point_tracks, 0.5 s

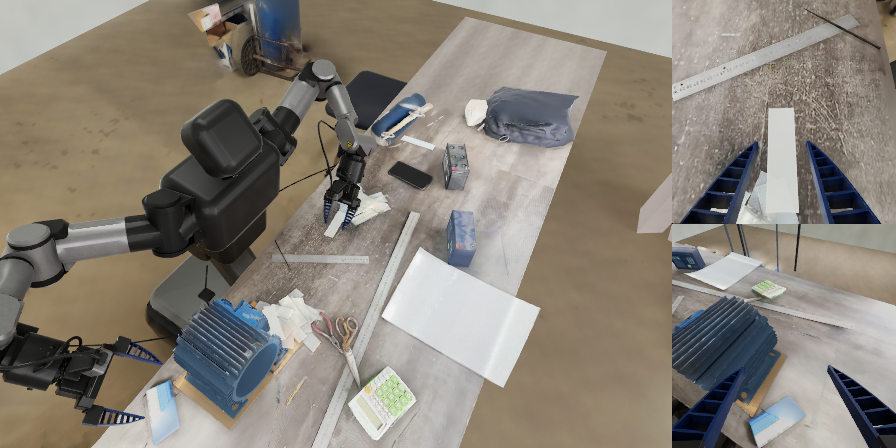R -384 334 839, 80 42 42, -6 77 -64, 102. L -2 -4 1408, -28 93 23, -90 -33 27, 57. Camera 1104, 0 -63 -78
0: (83.2, 373.6, 0.788)
1: (156.4, 359.7, 0.878)
2: (135.1, 421.5, 0.800)
10: (345.4, 189.1, 1.380)
11: (325.3, 218.9, 1.418)
12: (345.9, 226.5, 1.397)

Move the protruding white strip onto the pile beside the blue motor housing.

10: (345.2, 189.0, 1.380)
11: (327.5, 219.8, 1.415)
12: (343.2, 225.6, 1.399)
